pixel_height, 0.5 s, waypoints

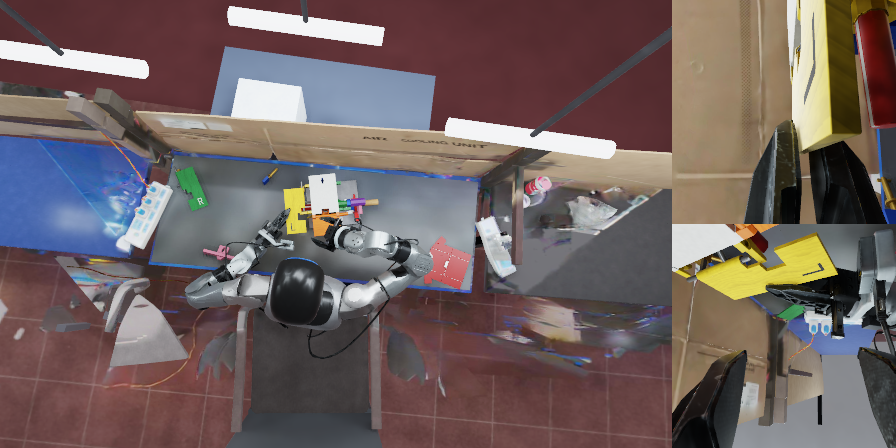R -49 1040 144, -67 67 32, -41 2 -91, 55. L -149 1143 214, 64 3 77, -5 100 0, 4. Camera 1270, 0 99 15, 100 0 0

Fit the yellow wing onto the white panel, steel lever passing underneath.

R318229230500500500501 L291212127500501500496
